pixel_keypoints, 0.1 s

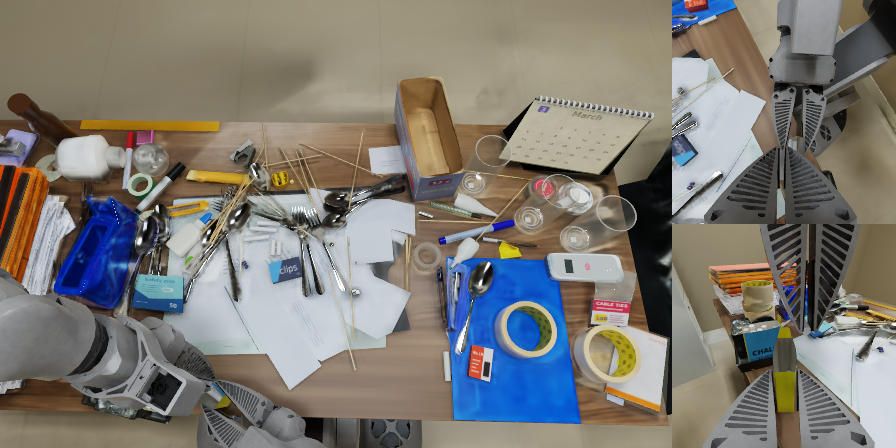R -193 280 714, -75 -27 61, 52 -80 29, 30. L -193 229 646, 24 44 86, -46 83 -30, 7. Camera 812, -1 -34 -94

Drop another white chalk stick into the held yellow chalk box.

R430820500374777501390739499 L321736514364764512373743510
